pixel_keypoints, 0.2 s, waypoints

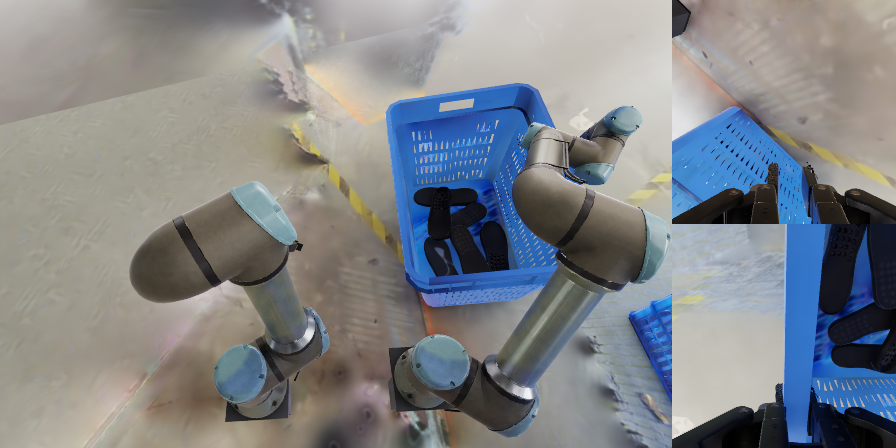R 746 -194 1206, 13 19 97, -99 9 11, 16. L -128 67 1194, 65 26 72, -62 -38 69, 21. Camera 1458, -1 -52 -85

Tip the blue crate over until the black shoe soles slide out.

R736382484724403485715405485 L429530519456537513461544519
